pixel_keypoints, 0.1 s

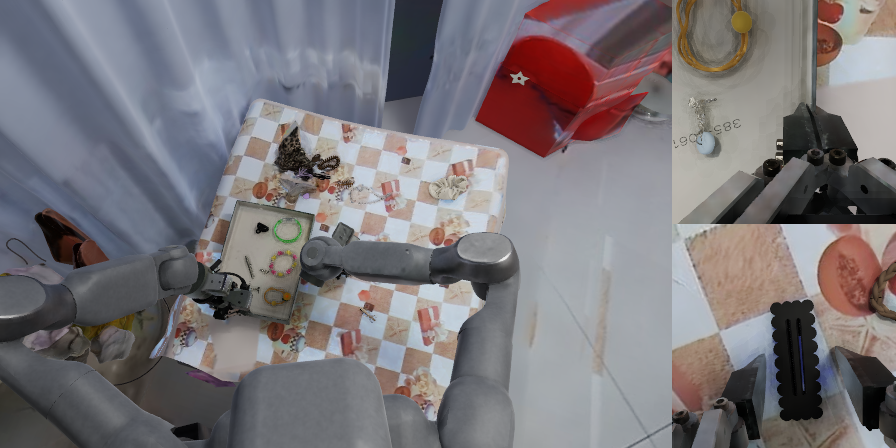R 18 108 1467, 15 12 98, 87 46 -19, 48. L -216 222 1356, 40 43 81, -20 90 -38, 3. Camera 1415, -1 -37 -93

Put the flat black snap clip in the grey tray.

R499558501502558499510564504 L386610500412638501415629499
